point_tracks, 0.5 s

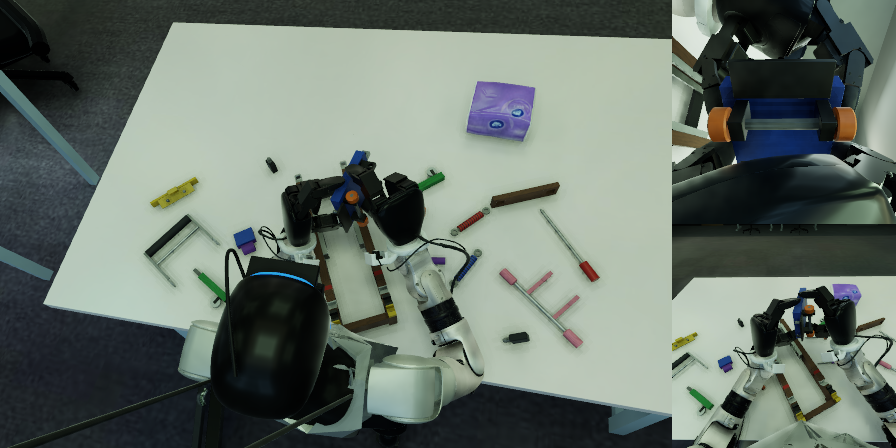R 34 -63 842, -73 -44 53, -27 -53 -81, 75, tips -33 42 130, -35 128 124, -56 44 53. L 19 -40 832, 95 -26 -17, -29 -52 -80, 75, tips 31 40 122, 35 130 124, 53 40 49. Camera 902, -14 -45 -88
0: (414.2, 216.9, 0.778)
1: (362.9, 202.1, 0.880)
2: (349.3, 168.9, 0.804)
3: (-0.033, 0.042, 0.130)
4: (-0.035, 0.128, 0.124)
5: (-0.056, 0.044, 0.053)
10: (280.4, 219.0, 0.853)
11: (339.5, 183.0, 0.794)
12: (355.1, 215.3, 0.870)
13: (0.031, 0.040, 0.122)
14: (0.035, 0.130, 0.124)
15: (0.053, 0.040, 0.049)

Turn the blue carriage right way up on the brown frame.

0: (413.7, 216.4, 0.778)
1: (359.4, 194.5, 0.862)
2: (352.0, 176.8, 0.820)
10: (280.1, 219.0, 0.852)
11: (337.8, 180.4, 0.788)
12: (355.7, 216.7, 0.875)
13: (0.031, 0.041, 0.122)
